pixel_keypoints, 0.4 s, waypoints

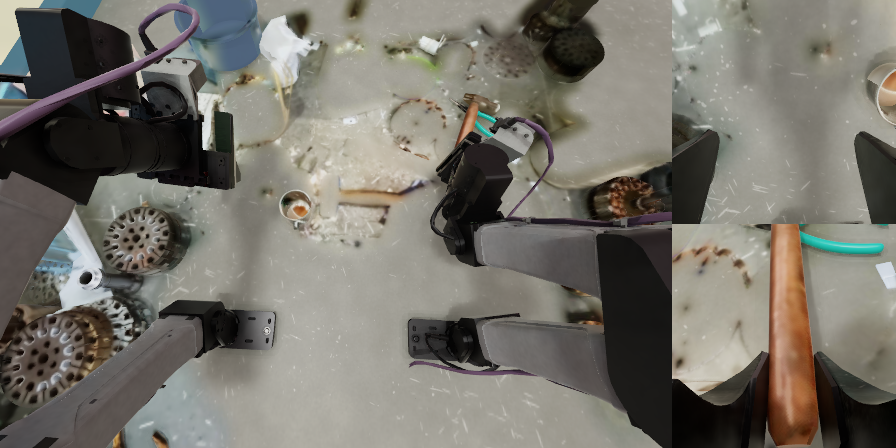R 266 -145 554, 39 -75 53, 88 47 2, 28. L -209 -89 431, 9 -27 96, 99 13 -5, 86. Camera 556, -2 -29 -96

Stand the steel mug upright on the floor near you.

R618412525610355528619358528 L320430500406425499342414500
